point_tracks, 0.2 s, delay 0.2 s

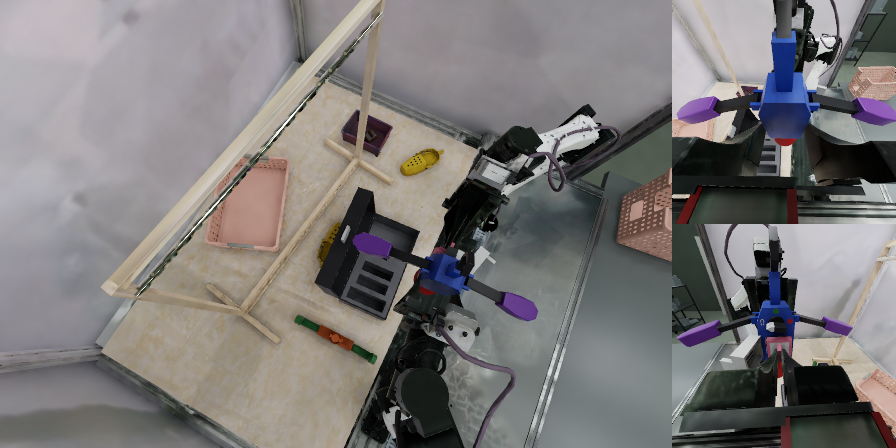R 208 37 602, -48 74 -48, -87 -47 13, 6. L 175 111 583, 40 -85 35, 92 38 -13, 62. Camera 1007, 0 -31 -95
0: (470.8, 197.5, 0.659)
1: (458.5, 247.8, 0.601)
2: (445.3, 240.9, 0.604)
10: (415.1, 356.1, 0.540)
11: (459.5, 297.6, 0.577)
12: (414.4, 278.7, 0.588)

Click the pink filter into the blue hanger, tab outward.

0: (470.0, 198.6, 0.664)
1: (455.9, 248.6, 0.608)
2: (445.7, 243.4, 0.611)
10: (415.1, 356.2, 0.540)
11: (448.1, 292.9, 0.580)
12: (425.3, 283.3, 0.585)
